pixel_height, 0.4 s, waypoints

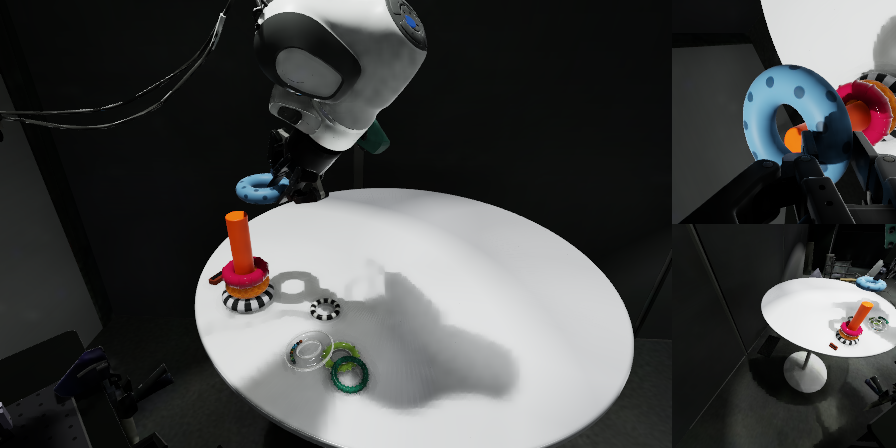R -101 257 602, -52 73 45, 54 68 -49, 28. Camera 508, -1 47 88, 100 1 0

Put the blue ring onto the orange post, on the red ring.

R249194251499500498472
